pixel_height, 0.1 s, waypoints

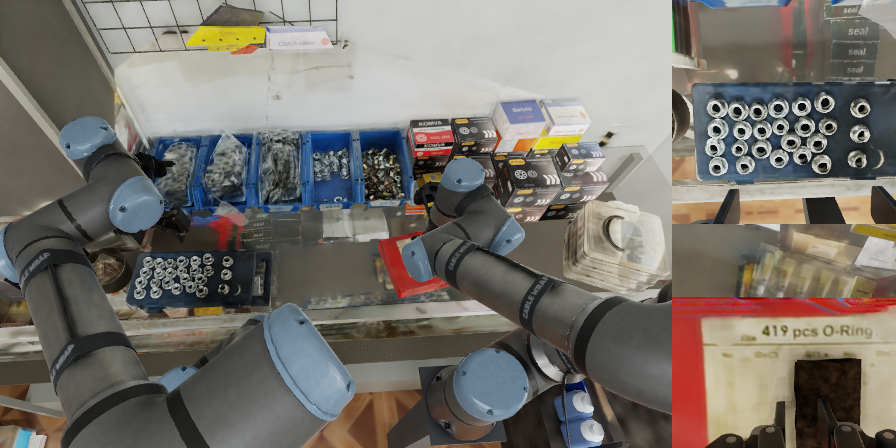R 241 900 494, 0 100 0, 97 0 26, 26. L -382 746 442, 0 100 0, 100 0 3, 87. Camera 964, -1 84 54, 100 1 0

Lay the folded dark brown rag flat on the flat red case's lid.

R434250080500501500503 L162240218500499501501
